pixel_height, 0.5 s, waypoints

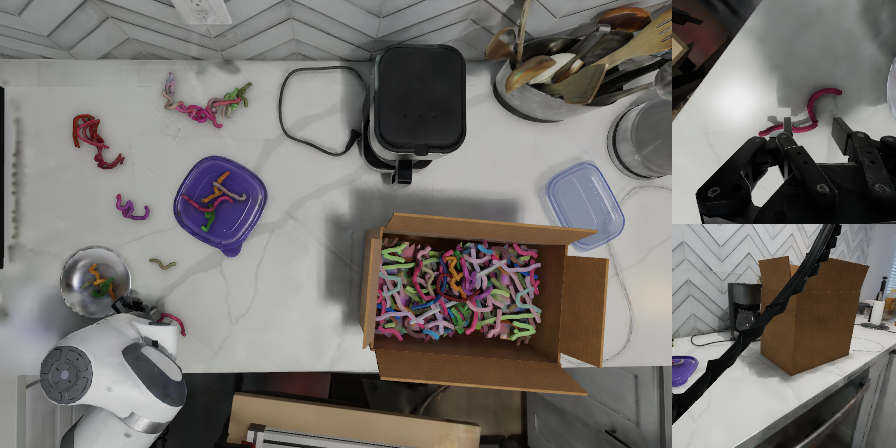R -316 927 -158, 0 100 0, -67 0 74, 44. Camera 967, 3 100 3, 100 -3 0

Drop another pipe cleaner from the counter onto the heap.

R162319011500503500499
